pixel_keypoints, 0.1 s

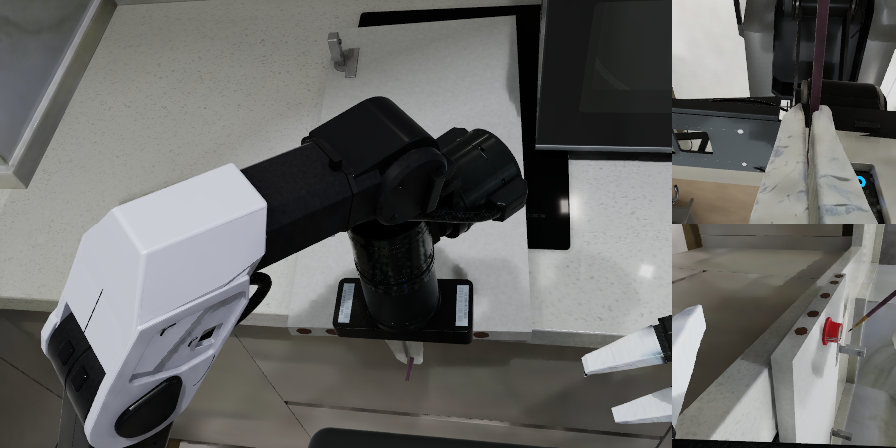R 253 152 626, -85 34 39, -52 -59 -62, 100. L 68 111 598, 18 63 76, 97 -1 -23, 4. Camera 696, -19 -55 -81

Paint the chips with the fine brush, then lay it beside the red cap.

R887692500789787502752697498 L545542519574666513552665511
